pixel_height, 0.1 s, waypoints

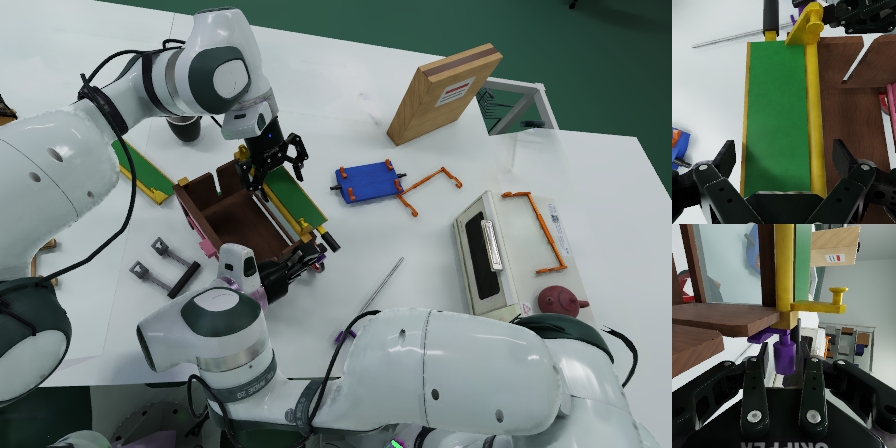R 85 653 246, 71 39 59, 31 -92 24, 36. L 8 647 386, 37 84 -39, -78 5 -63, 87. Camera 868, 17 89 43, 98 -19 0

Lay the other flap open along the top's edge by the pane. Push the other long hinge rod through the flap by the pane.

R319255216499500500501 L284190222502500500500
